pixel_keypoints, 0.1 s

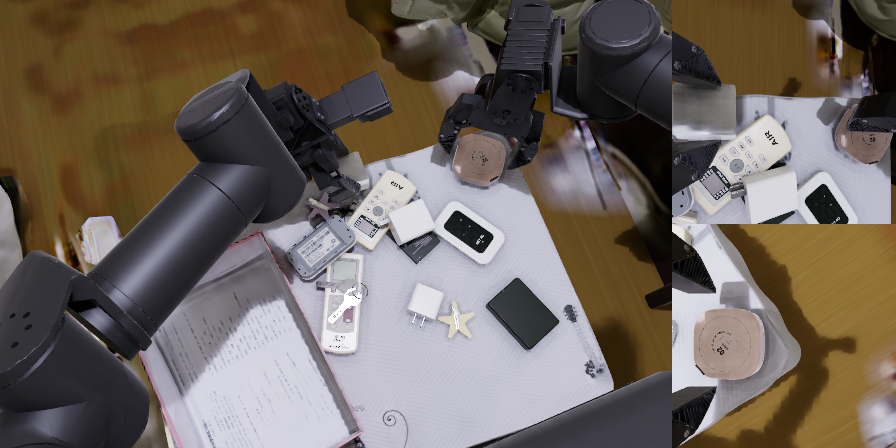R 213 -99 928, -2 36 93, 96 26 -9, 83. L 13 -75 914, 38 16 91, 31 91 -29, 51. Camera 905, 0 -30 -95

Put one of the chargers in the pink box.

R668333500610384500683413500 L474370467517431473506381467
